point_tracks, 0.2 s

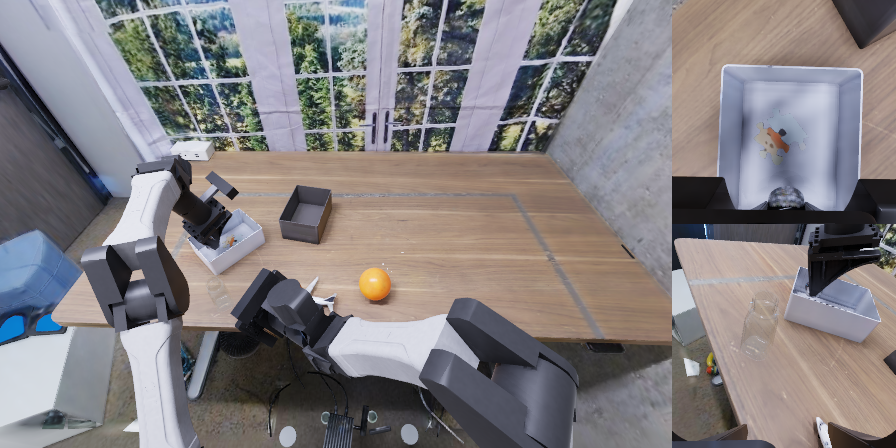R -144 187 642, -69 -11 71, 51 -78 37, 74. L -331 50 763, 23 43 87, 74 50 -45, 29. Camera 637, -1 -69 -72
0: (304.2, 328.5, 0.557)
1: (258.2, 327.7, 0.625)
2: (283.2, 290.1, 0.659)
10: (178.6, 223.2, 0.658)
11: (215.8, 248.2, 0.752)
12: (205.5, 238.2, 0.774)

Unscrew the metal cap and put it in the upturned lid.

0: (334.1, 299.8, 0.536)
1: (292.2, 314.3, 0.614)
2: (315.7, 277.9, 0.656)
10: (183.6, 230.4, 0.679)
11: (218.2, 255.0, 0.770)
12: (210.7, 247.5, 0.789)
